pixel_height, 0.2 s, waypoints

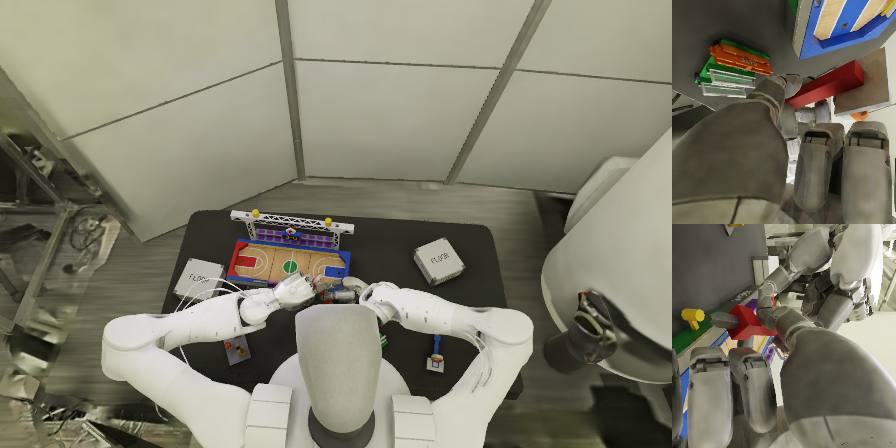R -18 1156 476, -91 38 -15, -21 -75 -62, 11, tips -45 -81 193, -43 -99 194, -28 -73 99, -8 -77 94, 10 -84 84. L -37 1148 490, 43 78 46, 60 -62 50, 25, tips -49 76 193, -47 108 191, -28 77 99, -7 79 94, 11 85 83. Camera 1320, 2 84 54, 100 -2 0

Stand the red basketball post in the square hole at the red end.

R323296164500500500489t500500500r500500500 L317291169500500500502t500500500i500500500m500500500r500500500
